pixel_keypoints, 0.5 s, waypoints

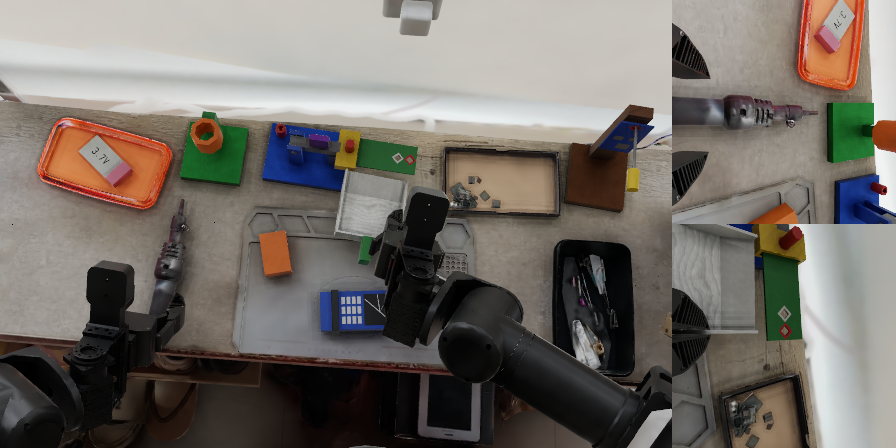R 100 -5 1126, 2 -44 90, 98 18 7, 3. L -264 108 1087, 10 -34 94, 99 16 -5, 61. Camera 1155, 0 -26 -97

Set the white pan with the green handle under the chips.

R569565517563500513575502512 L288669500346617500289603500
